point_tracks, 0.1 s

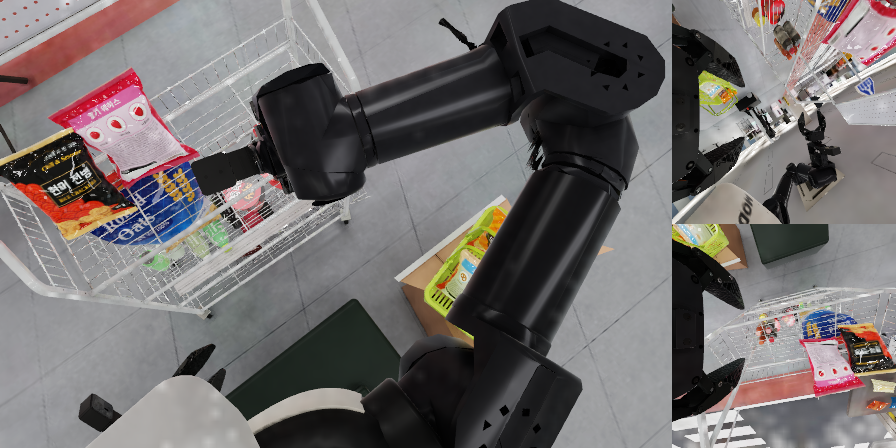R -114 -135 770, -27 -17 95, -33 -91 -26, 93. L -200 226 792, 64 -76 13, 42 20 -88, 94. Camera 936, 0 -22 -97
0: (280.5, 146.4, 0.656)
1: (281.9, 176.5, 0.784)
2: (258.0, 114.6, 0.755)
10: (177.7, 405.3, 0.775)
11: (230.6, 366.0, 0.741)
12: (217.9, 337.2, 0.842)

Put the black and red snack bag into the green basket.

0: (260.6, 147.9, 0.662)
1: (264.9, 176.3, 0.791)
2: (237.0, 115.8, 0.758)
